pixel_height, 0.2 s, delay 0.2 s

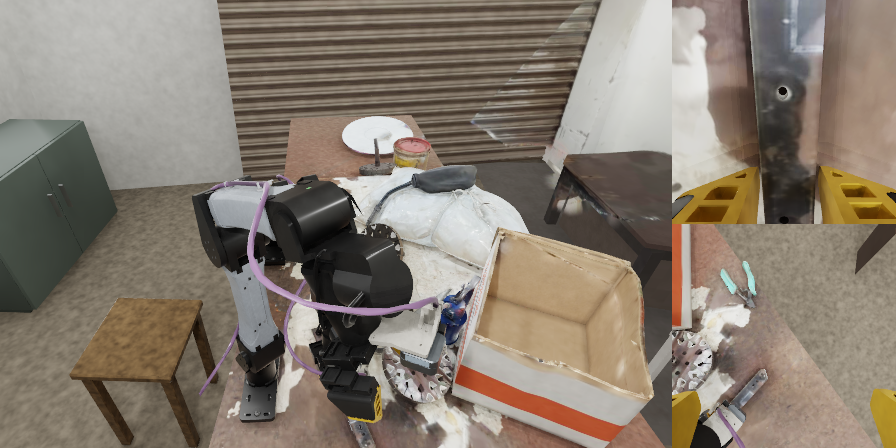R 68 467 306, 44 87 -22, -45 0 -89, 92. L 6 777 509, 5 99 -14, -94 0 -35, 29. Camera 798, 0 59 81, 100 0 0

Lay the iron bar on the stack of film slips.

R389378331500500500501 L339379012502500501471
